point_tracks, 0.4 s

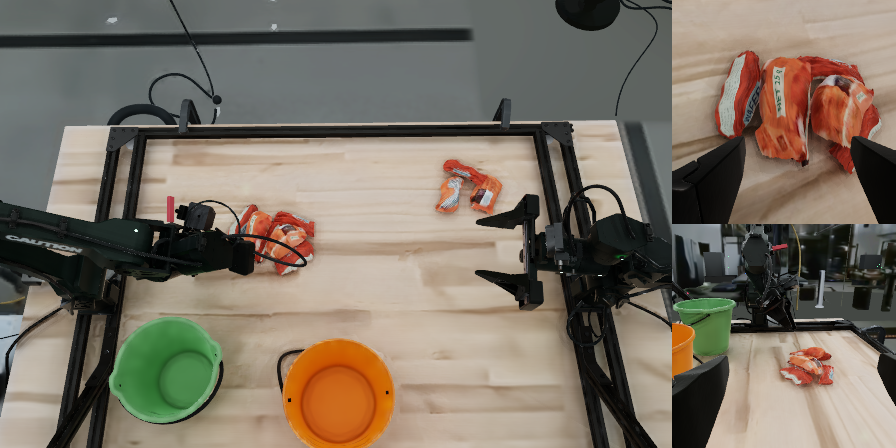R 233 38 892, -100 -9 2, 9 -93 37, 80. L -188 31 1013, 43 -16 89, 90 19 -39, 55. Camera 1040, 0 -39 -92
0: (558.2, 254.7, 0.889)
1: (482.6, 277.9, 0.873)
2: (482.4, 218.8, 0.910)
10: (188.5, 255.1, 0.907)
11: (249.5, 245.2, 0.999)
12: (215.4, 236.8, 1.028)

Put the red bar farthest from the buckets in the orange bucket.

10: (190.8, 255.4, 0.918)
11: (251.2, 244.1, 1.009)
12: (217.2, 236.0, 1.039)
